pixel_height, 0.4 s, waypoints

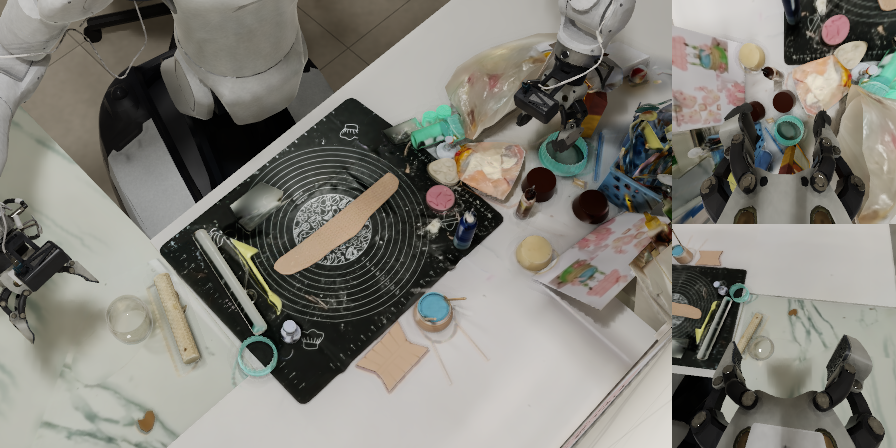R -406 1220 462, 62 59 -53, -65 -1 -76, 120. L 363 1271 816, -22 86 -45, -68 20 71, 78. Camera 1424, 0 89 45, 100 0 0

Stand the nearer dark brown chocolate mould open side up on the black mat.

L554148116521544483499
